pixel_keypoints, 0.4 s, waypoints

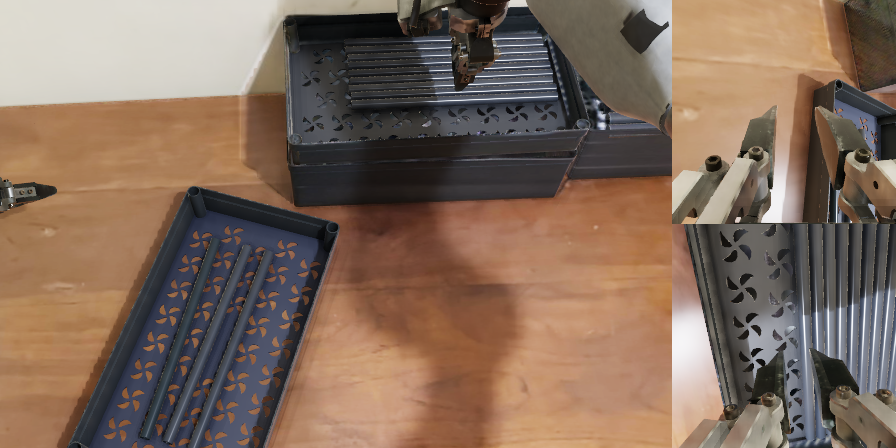R 141 -167 907, -1 37 93, -9 -93 37, 19. L -331 -34 886, 54 -13 83, 81 -18 -55, 26. Camera 880, 0 -50 -86

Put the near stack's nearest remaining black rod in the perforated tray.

R638196538623313532619266534 L121472500220449499193462502
